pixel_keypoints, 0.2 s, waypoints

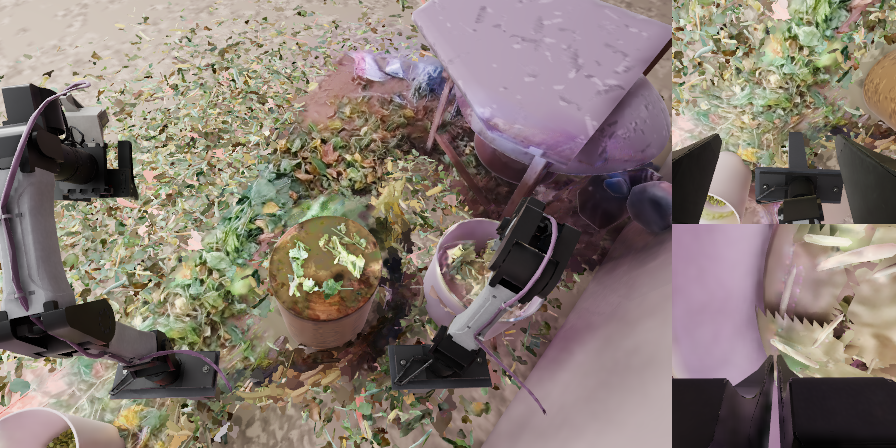R 475 68 1069, 45 34 83, -73 68 11, 2. L -433 -58 739, -5 1 100, 100 -4 5, 87. Camera 1218, 2 -50 -86

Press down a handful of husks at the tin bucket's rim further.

R661515512669537507665542506 L237445500305453500248456500
